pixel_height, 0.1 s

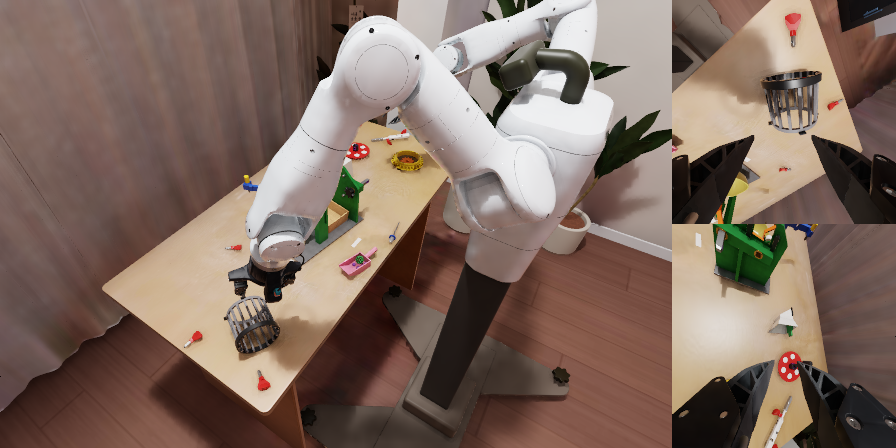R 176 634 1174, -63 78 4, -60 -52 61, 29. L -170 704 529, -27 94 19, -92 -19 -35, 74. Camera 856, 0 69 72, 100 0 0

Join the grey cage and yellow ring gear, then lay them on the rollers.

R389118222500500500499 L259293152501494501501
